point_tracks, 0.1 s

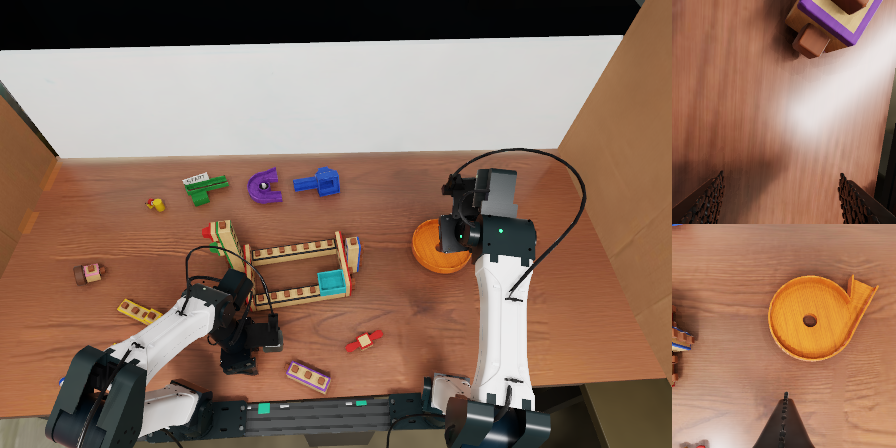R 233 9 799, -1 -4 100, 99 -14 0, 0. L -184 302 906, 30 67 68, 12 68 -72, 57. Camera 964, 0 -56 -83
0: (475.9, 232.5, 0.679)
1: (449.4, 229.5, 0.799)
2: (459.5, 228.1, 0.799)
10: (227.6, 333.2, 0.824)
11: (252.8, 376.0, 0.878)
12: (253.9, 344.0, 0.934)

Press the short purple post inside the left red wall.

0: (477.6, 231.6, 0.687)
1: (455.2, 230.3, 0.808)
2: (465.4, 229.1, 0.806)
10: (227.7, 331.0, 0.830)
11: (255.4, 377.5, 0.869)
12: (264.3, 345.4, 0.926)
